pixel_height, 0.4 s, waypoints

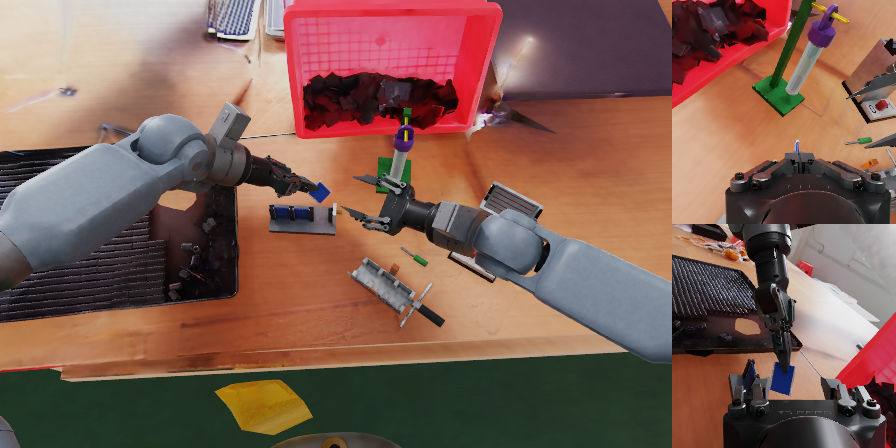R 34 731 410, -76 40 51, 37 -38 85, 55. L -32 770 444, 69 70 18, 54 -33 -78, 3. Camera 901, 1 90 43, 100 -1 0

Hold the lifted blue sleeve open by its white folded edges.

R341193151501499500501 L315186133498492494497
